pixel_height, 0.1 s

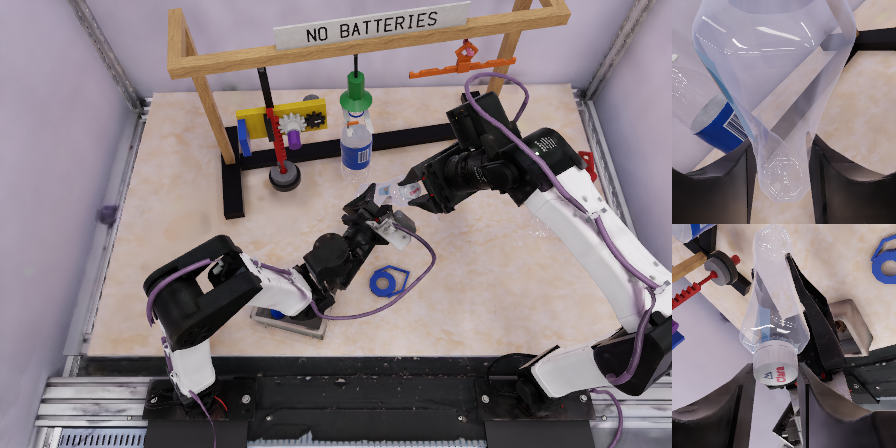R 101 678 439, -35 82 45, 45 57 -69, 29. L 56 775 493, 56 -12 82, 71 58 -40, 34. Camera 960, -3 87 49, 100 4 0

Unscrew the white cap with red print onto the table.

R413190283502496498471 L382195185500500500466
